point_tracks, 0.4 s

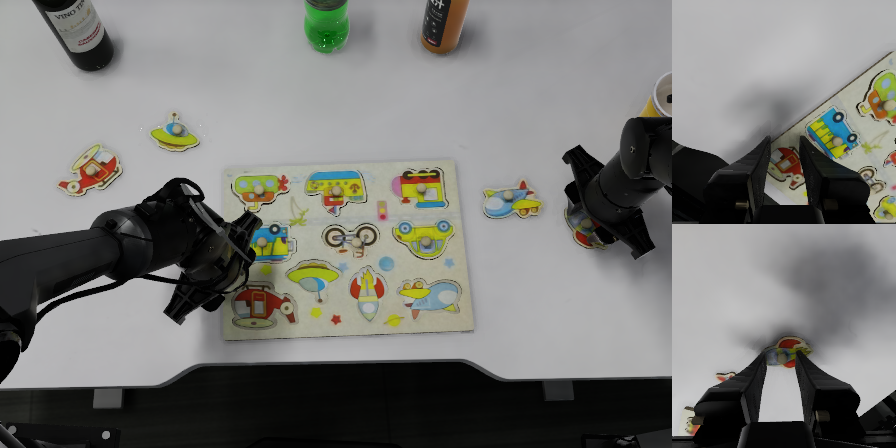R 313 -4 884, 0 32 95, 49 83 -28, 34. L -133 68 851, 2 30 95, 60 -77 23, 33. Camera 853, 0 -32 -95
0: (624.5, 184.9, 0.770)
1: (575.1, 203.1, 0.891)
2: (600.5, 238.6, 0.876)
10: (204.7, 254.6, 0.736)
11: (238.7, 263.1, 0.857)
12: (210.4, 297.9, 0.845)

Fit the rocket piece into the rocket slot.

0: (624.4, 186.1, 0.772)
1: (576.1, 206.0, 0.892)
2: (599.5, 238.8, 0.878)
10: (204.6, 254.7, 0.736)
11: (238.9, 262.8, 0.857)
12: (210.0, 298.4, 0.845)
